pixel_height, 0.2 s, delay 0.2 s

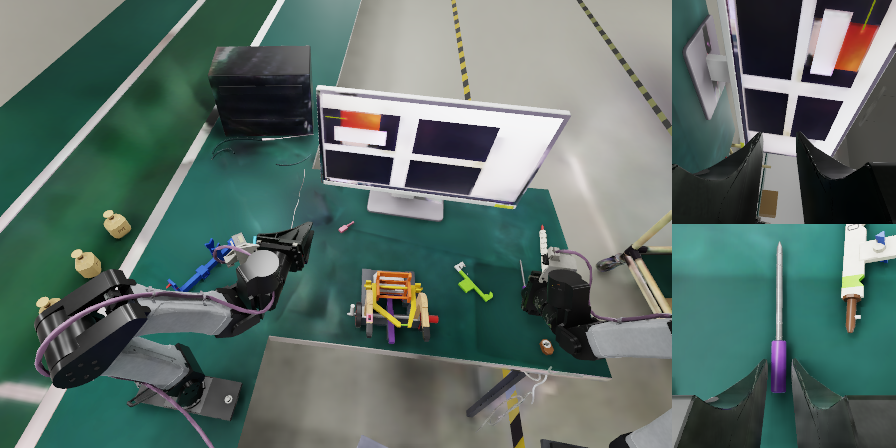R 481 848 434, 14 54 83, 99 0 -17, 18. L -66 668 493, 21 9 97, -7 -99 10, 24. Camera 869, 0 79 61, 100 0 0

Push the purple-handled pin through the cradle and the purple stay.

R529291024501500500482 L306230201500500500499
